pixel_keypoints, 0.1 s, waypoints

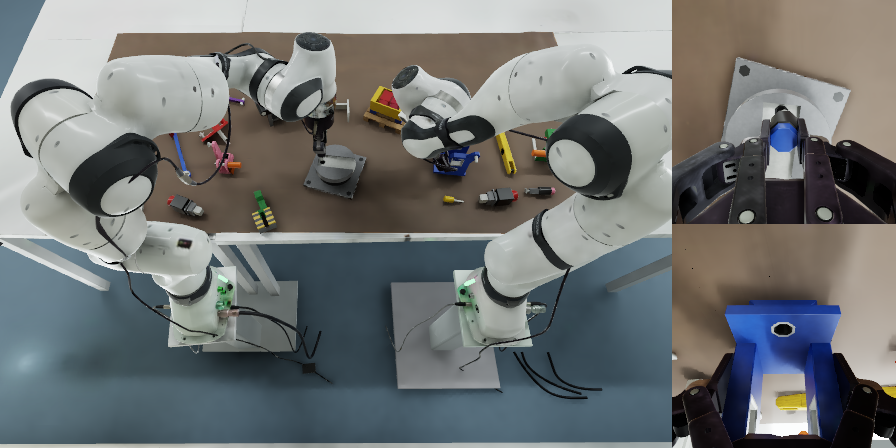R 329 -192 1123, 51 42 75, 13 -90 41, 75. L -39 -208 1060, 2 43 90, 5 -90 43, 24. Camera 982, -2 -42 -91

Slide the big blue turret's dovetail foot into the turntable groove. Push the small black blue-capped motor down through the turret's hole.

R599367500611415508612391493 L483339484486380480485389490
